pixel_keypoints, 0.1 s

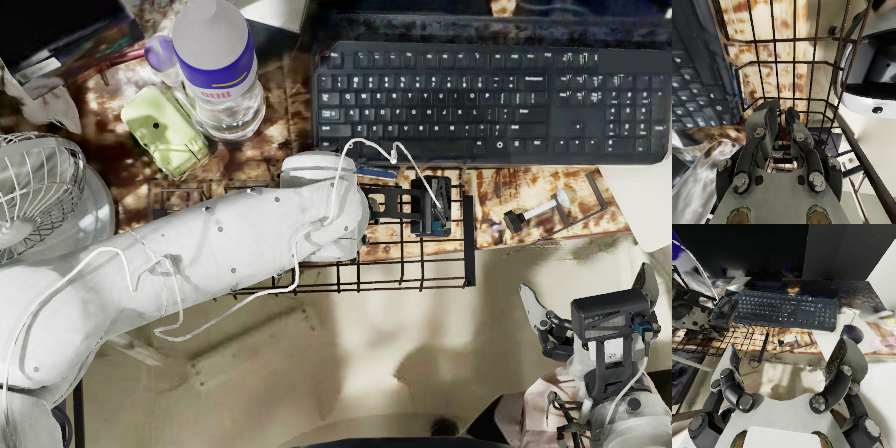R 258 51 1097, -17 -87 47, 98 -17 3, 120. L 25 3 1260, 18 8 98, 1 100 -8, 6. Camera 1287, 0 -20 -98

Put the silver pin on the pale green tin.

L474495495495516495493492495
